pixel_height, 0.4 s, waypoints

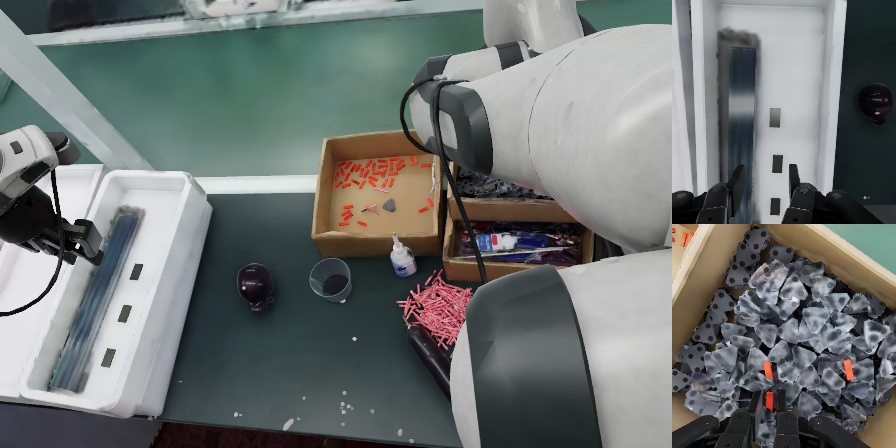R 83 753 477, 0 100 1, 93 0 36, 17. L -531 647 361, -1 100 1, 99 1 -17, 40. Camera 866, -22 85 48, 97 25 0

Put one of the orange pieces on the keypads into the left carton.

R522168113500500500501 L083260219500501499499
